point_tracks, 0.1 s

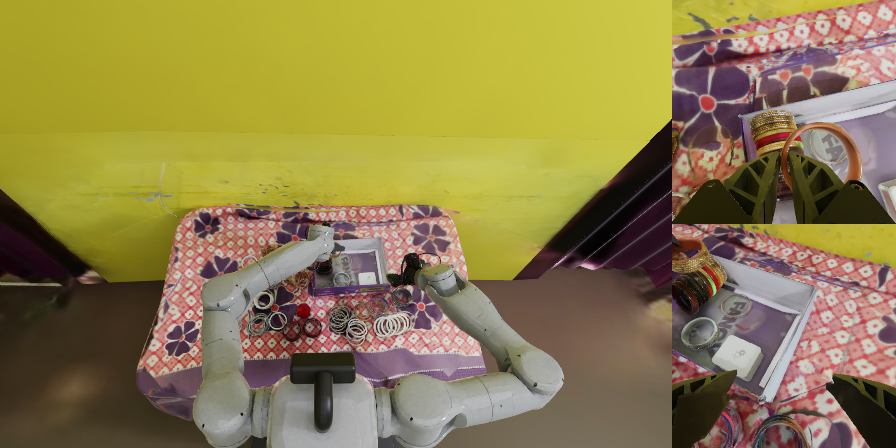R 225 169 1271, -34 -4 94, 87 -39 30, 79. L -41 89 1335, 4 13 99, 99 14 -6, 6. Camera 1279, 3 -56 -83
0: (418.1, 277.6, 1.158)
1: (387.7, 277.5, 1.256)
2: (410.4, 265.7, 1.286)
10: (322.7, 245.9, 1.216)
11: (328.5, 248.5, 1.334)
12: (321.7, 247.4, 1.336)

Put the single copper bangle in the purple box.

0: (418.1, 277.7, 1.158)
1: (387.7, 277.6, 1.256)
2: (410.4, 265.7, 1.286)
10: (342.5, 252.0, 1.221)
11: (343.2, 253.6, 1.340)
12: (337.9, 253.7, 1.339)
